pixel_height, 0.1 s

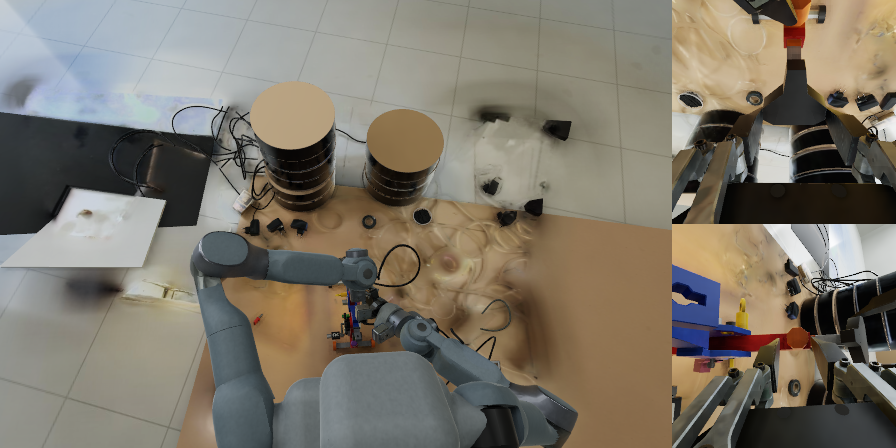R 55 1256 319, -56 53 63, -6 -79 61, 32. L 41 1217 396, -4 91 41, -100 0 -9, 55. Camera 1517, 0 92 40, 100 0 0

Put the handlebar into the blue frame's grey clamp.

R359291278500500500499 L350260300500500500459
